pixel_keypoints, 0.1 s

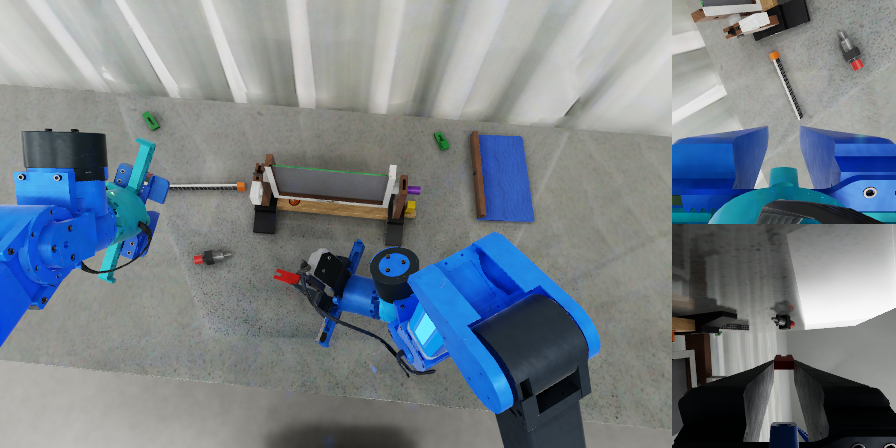R -57 93 696, -87 -14 47, -35 84 -42, 17. L -237 -26 570, 2 -17 98, -38 91 17, 26. Camera 750, 0 -38 -92

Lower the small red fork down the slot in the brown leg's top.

R544583431481553453473568454 L273493500318493500328451501
